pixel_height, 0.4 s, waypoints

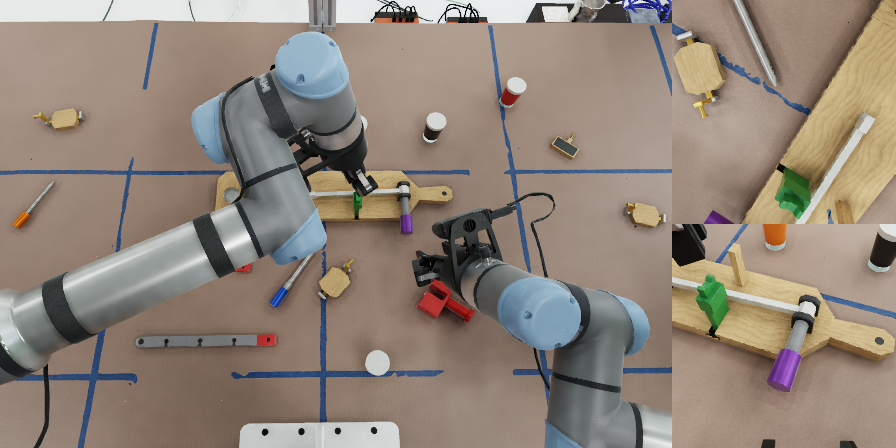R 189 753 229, -17 85 50, 94 -1 33, 46. L 48 698 341, 22 97 0, -51 12 85, 24. Camera 813, 1 94 35, 100 -2 0

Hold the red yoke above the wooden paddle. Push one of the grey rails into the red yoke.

R480308066508429507501 L289206119483406508499
